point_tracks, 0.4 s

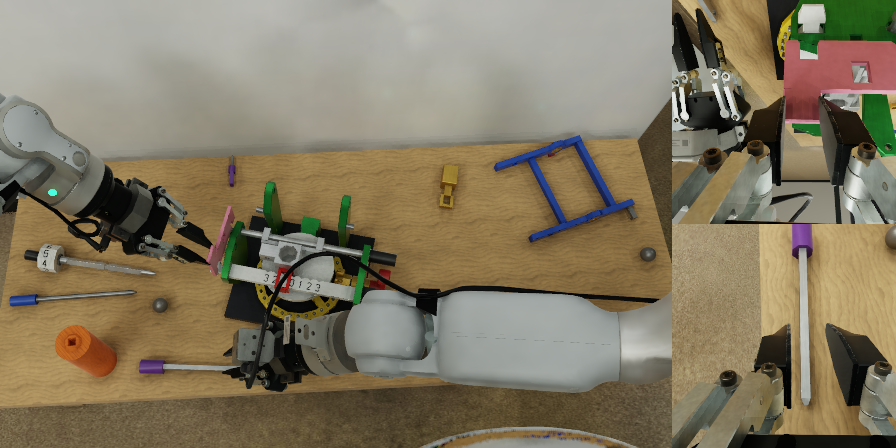R -155 201 942, -72 26 64, 2 -92 40, 26. L -176 40 882, 61 44 66, 21 -89 40, 24. Camera 1214, 0 -41 -91
0: (285.2, 351.7, 0.865)
1: (227.8, 379.4, 0.933)
2: (230.5, 347.2, 0.951)
10: (133.6, 213.7, 0.803)
11: (210.5, 239.1, 0.891)
12: (201.1, 268.4, 0.873)

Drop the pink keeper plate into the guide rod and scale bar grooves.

0: (284.8, 351.3, 0.865)
1: (227.5, 379.3, 0.932)
2: (230.2, 346.8, 0.951)
10: (135.4, 213.7, 0.809)
11: (209.9, 243.1, 0.895)
12: (203.0, 264.5, 0.882)
